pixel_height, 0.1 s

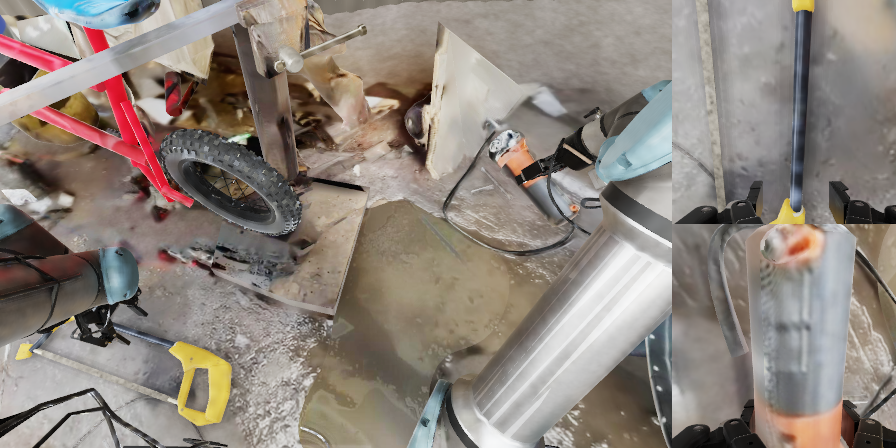R 448 756 556, -31 93 19, -89 -21 -41, 67. L -410 777 211, 27 94 -22, 27 14 95, 56. Camera 850, -1 87 50, 100 1 0

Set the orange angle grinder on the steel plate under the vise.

R532180108500510500460 L133327074500500500499
